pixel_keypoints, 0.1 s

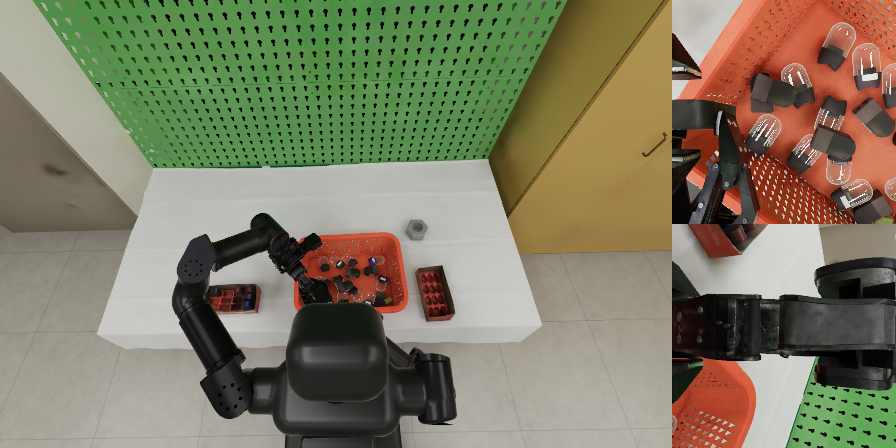R -113 231 1296, -58 -40 71, 75 -61 27, 36. L -127 213 1282, 20 60 78, 63 53 -57, 53. Camera 1403, -2 -53 -85

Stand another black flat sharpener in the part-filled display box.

R488618500469593504472589496 L457561500469589509464581491
